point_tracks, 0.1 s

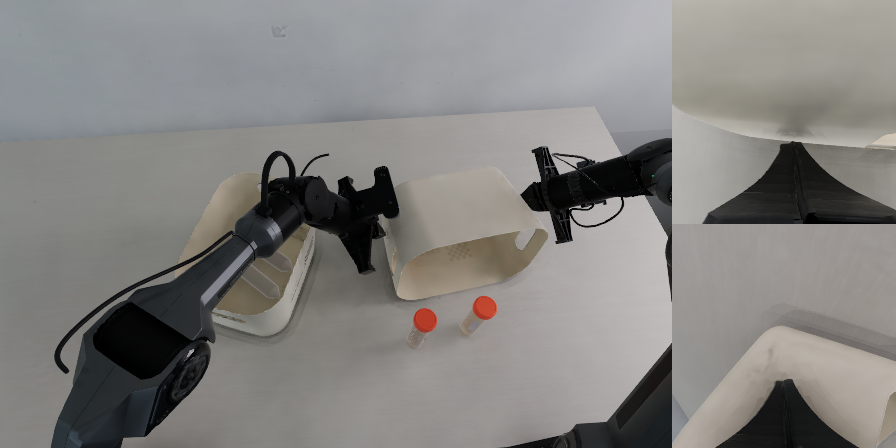R 325 -35 771, -55 20 81, 19 97 -12, 0. L 70 15 736, 54 23 81, 19 90 -38, 0. Camera 733, 0 -52 -85
0: (583.4, 186.1, 0.674)
1: (514.4, 199.2, 0.772)
2: (517.0, 209.9, 0.770)
10: (339.4, 216.2, 0.639)
11: (378.0, 238.2, 0.732)
12: (375.4, 227.6, 0.740)

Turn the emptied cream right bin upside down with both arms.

0: (586.9, 185.4, 0.672)
1: (518.1, 197.7, 0.772)
2: (520.6, 208.4, 0.770)
10: (336.9, 216.0, 0.640)
11: (375.4, 238.3, 0.733)
12: (372.8, 227.7, 0.741)
